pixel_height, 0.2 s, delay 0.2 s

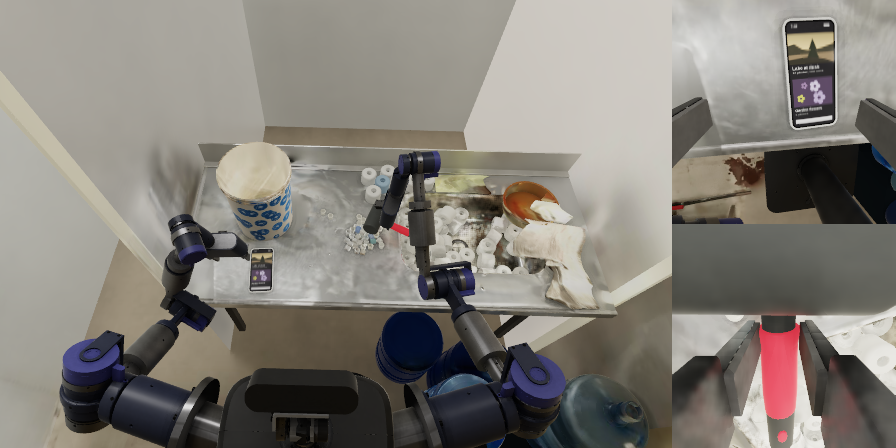R 196 1154 714, -1 100 2, 35 -2 93, 23. L -297 1099 547, 16 97 21, 99 -15 -4, 90. Camera 1377, 1 85 52, 100 -2 0

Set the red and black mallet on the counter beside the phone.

R334254228501473487477 L232257277500500500501
